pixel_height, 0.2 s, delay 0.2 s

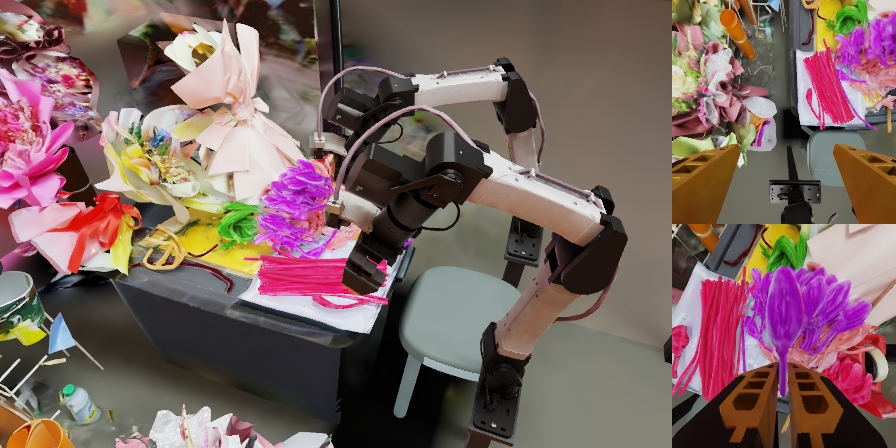R -7 730 932, -49 87 8, -6 -12 99, 7. L 36 617 574, -43 89 17, 34 -2 94, 94. Camera 931, -1 68 73, 100 1 0

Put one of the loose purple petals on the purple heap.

R319166212501503505493 L362260314
